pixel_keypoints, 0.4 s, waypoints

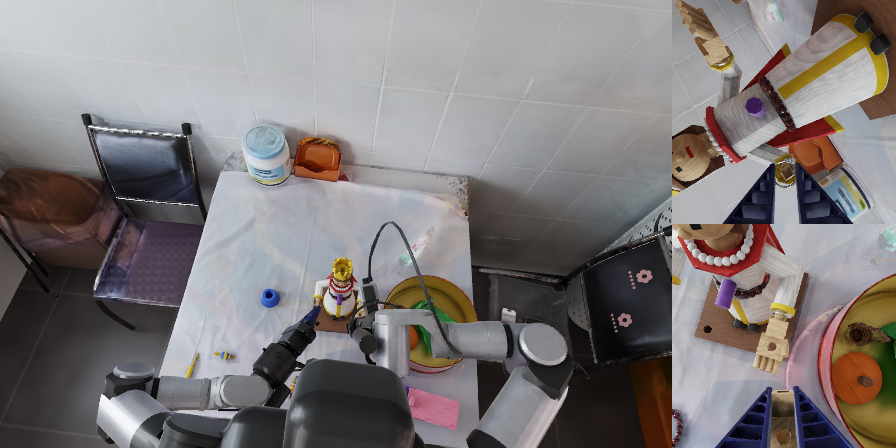R 84 253 1087, -11 3 99, 98 -16 12, 18. L -52 236 1151, 54 -55 63, -52 37 77, 17. Camera 1264, 2 -49 -87

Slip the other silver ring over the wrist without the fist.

R542660500528646501536644499 L455670504479625501485622506
